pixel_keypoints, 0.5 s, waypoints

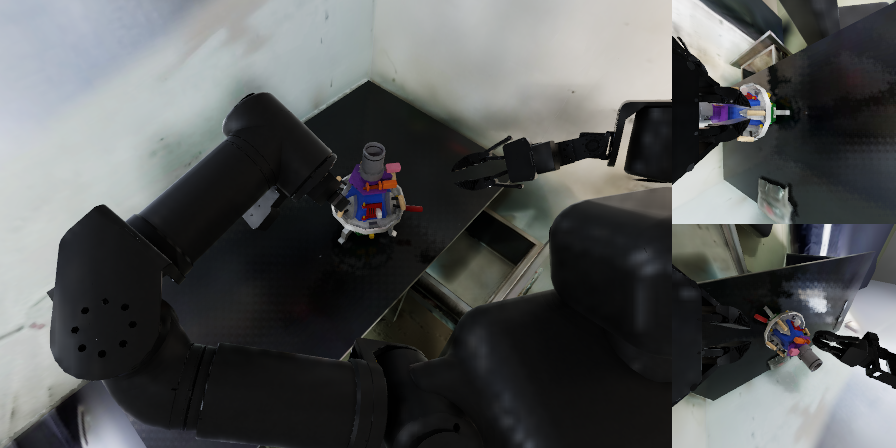R 261 -102 777, -80 17 58, -24 -97 -6, 22. L 5 -49 747, 37 25 90, -62 -65 43, 20. Camera 767, 1 -56 -83

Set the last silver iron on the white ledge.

R684406500625441500621416500 L476429489495451492509472489
